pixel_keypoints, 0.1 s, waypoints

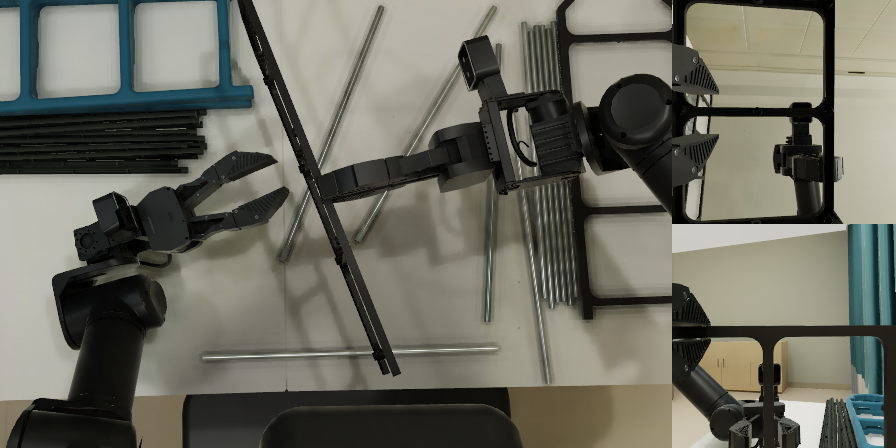R -6 -39 891, -97 23 -4, 0 17 98, 12. L -80 -59 1035, 91 -39 -12, 37 92 -16, 38. Camera 1156, 0 -17 -99

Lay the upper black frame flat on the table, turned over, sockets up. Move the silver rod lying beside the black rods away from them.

R600409499495443506495450493 L376470498468441499453388497
